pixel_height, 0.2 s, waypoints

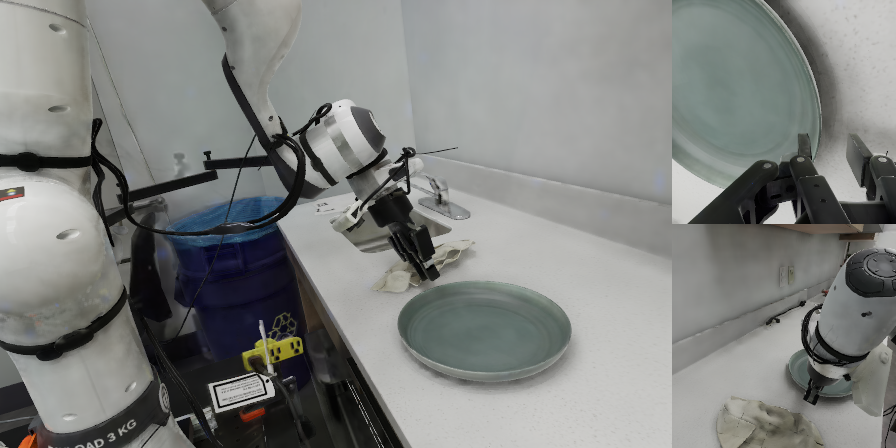R 114 344 674, 35 89 -28, -28 39 88, 32. Camera 404, -5 31 95, 99 16 0

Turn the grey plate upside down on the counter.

R434282041501500500499
